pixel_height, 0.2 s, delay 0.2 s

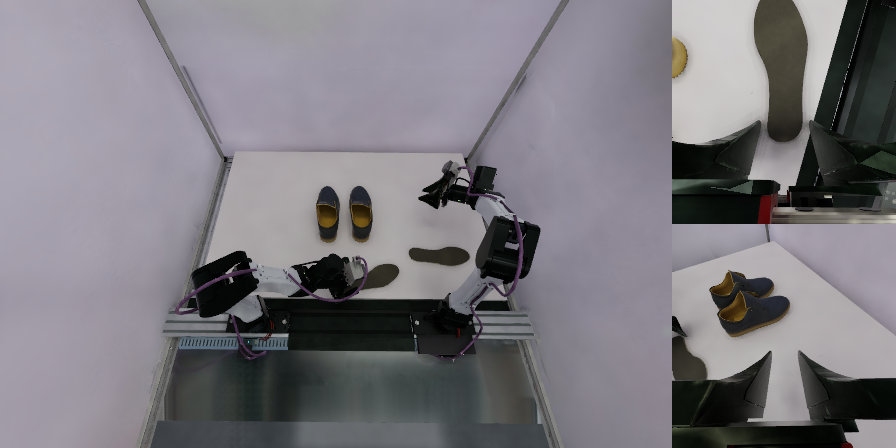R 321 781 579, -85 25 46, 49 4 87, 40. L 43 926 284, 73 66 19, 26 0 -97, 76. Camera 946, 0 87 50, 100 0 0

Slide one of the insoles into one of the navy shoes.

R428191181505503503500 L348284020500500500501
